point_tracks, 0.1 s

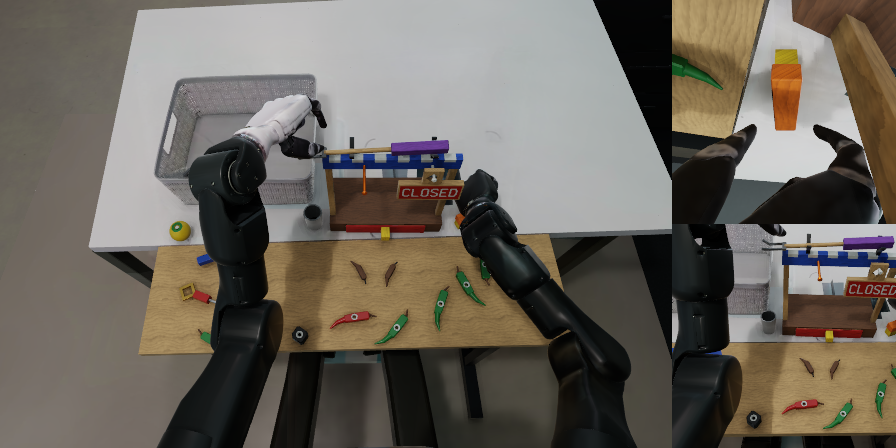R 299 -32 907, 50 22 84, -37 -82 44, 47, tips 2 83 169, 2 146 186, -10 96 122, -27 101 119, -48 106 117. L -23 -142 700, 57 20 80, 9 -98 19, 32, tips -5 100 165, -3 151 173, 7 109 114, 24 112 115, 42 111 114. Camera 862, -4 -45 -89
0: (463.5, 193.0, 0.807)
1: (486.4, 221.9, 0.892)
2: (469.9, 196.2, 0.922)
3: (0.002, 0.083, 0.169)
4: (0.002, 0.146, 0.186)
5: (-0.010, 0.096, 0.122)
6: (-0.027, 0.101, 0.119)
7: (-0.048, 0.106, 0.117)
10: (271.0, 105.6, 0.604)
11: (323.1, 121.9, 0.705)
12: (320.2, 151.7, 0.695)
13: (-0.005, 0.100, 0.165)
14: (-0.003, 0.151, 0.173)
15: (0.007, 0.109, 0.114)
16: (0.024, 0.112, 0.115)
17: (0.042, 0.111, 0.114)

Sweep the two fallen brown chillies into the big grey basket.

0: (463.4, 193.0, 0.807)
1: (486.1, 221.6, 0.893)
2: (470.1, 196.6, 0.921)
4: (0.002, 0.147, 0.186)
10: (252.7, 112.4, 0.613)
11: (306.5, 125.3, 0.715)
12: (304.0, 157.5, 0.704)
13: (-0.005, 0.101, 0.164)
14: (-0.003, 0.150, 0.172)
